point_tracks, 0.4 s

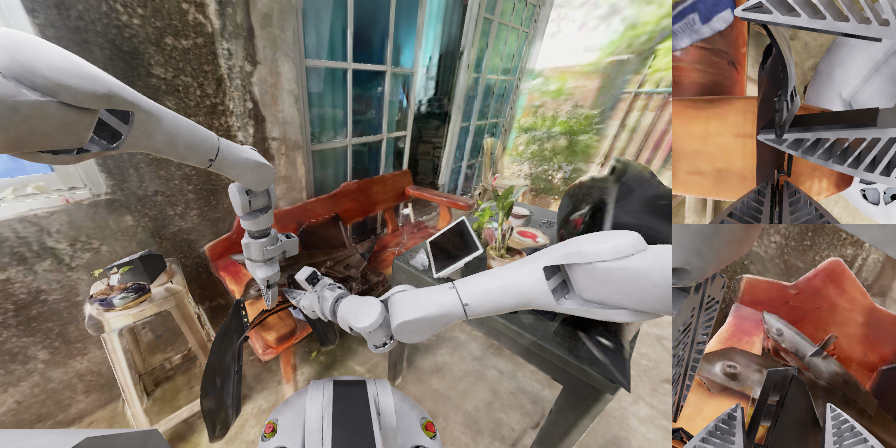R -123 176 730, -57 -2 82, 64 -64 43, 52. L -187 227 702, -3 86 50, 64 40 -65, 4. Base. Camera 548, -2 -89 -45
0: (314.9, 293.7, 0.631)
1: (285.6, 292.7, 0.714)
2: (302.9, 274.5, 0.745)
10: (265.7, 271.3, 0.641)
11: (272.5, 306.2, 0.694)
12: (268.5, 300.9, 0.710)
base: (0.000, 0.000, 0.000)

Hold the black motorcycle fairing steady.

0: (314.8, 293.8, 0.631)
1: (286.5, 291.9, 0.715)
2: (302.1, 275.4, 0.743)
10: (266.0, 273.7, 0.646)
11: (272.2, 307.8, 0.700)
12: (268.9, 303.5, 0.713)
